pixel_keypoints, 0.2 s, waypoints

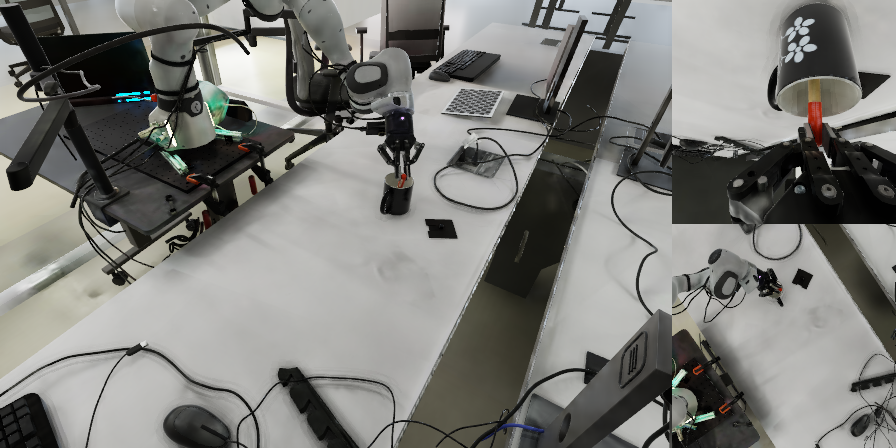R 180 -130 992, 6 100 -7, 100 -5 8, 15. Camera 686, 0 -75 -66

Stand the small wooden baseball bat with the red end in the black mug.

R562365501562430503570430501
